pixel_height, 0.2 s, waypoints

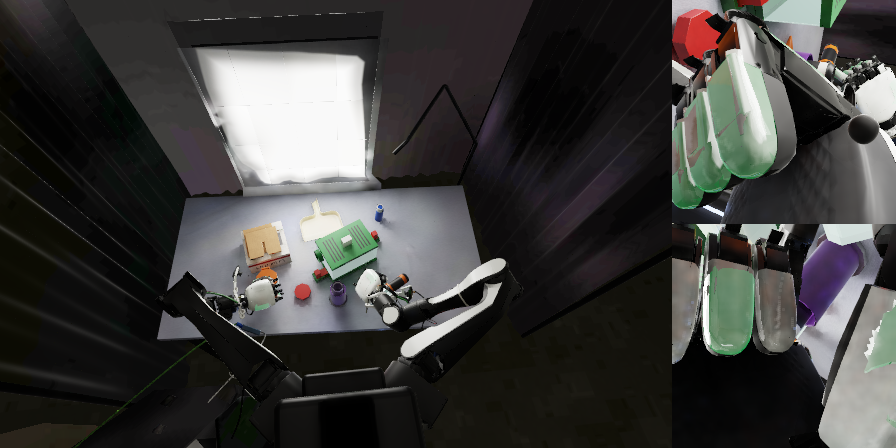R 124 1175 416, -4 99 -15, 59 -9 -80, 33, tips 48 100 70, 48 42 73, 23 73 8, 36 71 -7, 49 71 -22. L -273 1218 436, 16 98 11, 95 -19 26, 32, tips 27 -102 76, 27 -42 79, 18 -73 13, 35 -70 1, 50 -70 -13. Camera 1280, -2 86 51, 100 2 0

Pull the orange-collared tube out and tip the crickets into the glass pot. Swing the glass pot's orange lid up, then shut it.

R385295095502502497467t500500500i500500500 L268294063500500500506t500500500i500500500
